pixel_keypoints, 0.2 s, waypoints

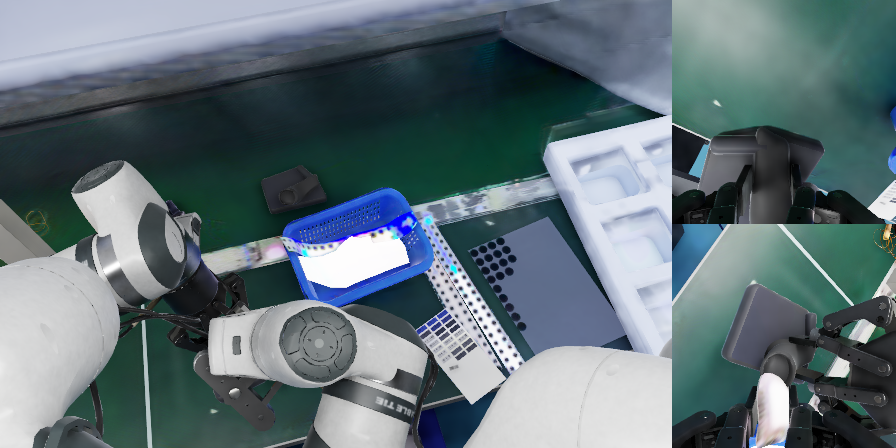R -113 174 859, -29 19 94, -71 -70 -8, 27. L -165 181 916, 33 68 65, 66 -66 35, 37. Camera 1045, 0 -46 -89

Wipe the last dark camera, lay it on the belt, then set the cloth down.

R429693496421697496411682498 L360602500402662493392677507
